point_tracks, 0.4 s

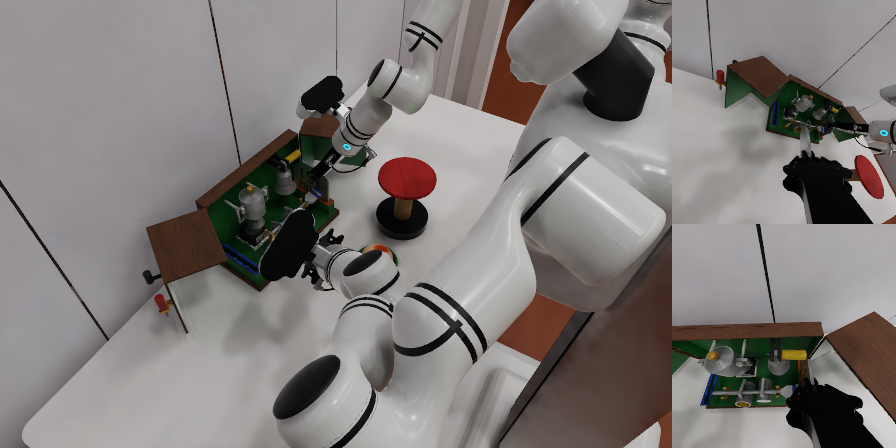R -36 -101 1071, -39 35 85, 60 -60 52, 6. L -35 47 861, -25 -7 97, 53 -85 7, 6. Camera 849, 0 -66 -76
0: (341.7, 147.8, 0.969)
1: (314.7, 178.6, 1.064)
2: (322.4, 171.7, 1.078)
10: (332.3, 262.3, 0.745)
11: (319.1, 245.5, 0.862)
12: (310.9, 258.7, 0.860)

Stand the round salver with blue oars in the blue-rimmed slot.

0: (341.8, 147.8, 0.969)
1: (315.6, 177.8, 1.066)
2: (321.6, 172.5, 1.076)
10: (302.7, 236.0, 0.764)
11: (282.3, 236.4, 0.877)
12: (274.7, 245.1, 0.870)
